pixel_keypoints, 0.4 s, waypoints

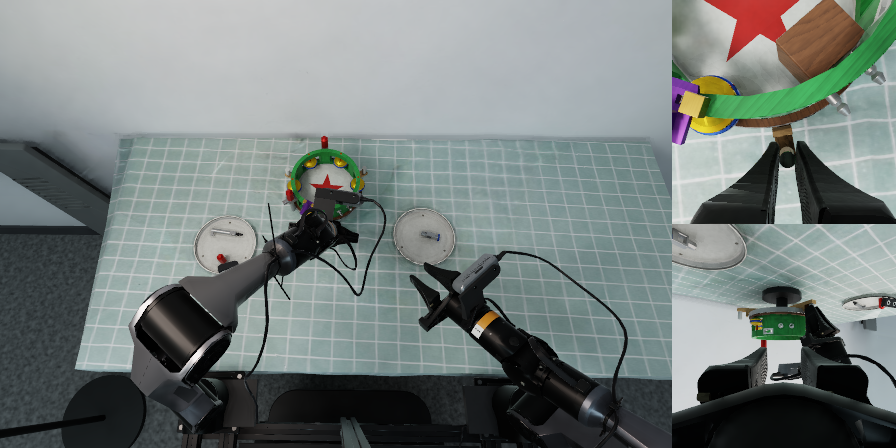R 163 96 700, -58 -50 65, -77 59 -24, 29. L -20 16 837, 7 -1 100, 98 17 -7, 12. Camera 851, 0 -39 -92

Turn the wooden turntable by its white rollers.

R638640499596563500576591498 L460507507479508504468502505
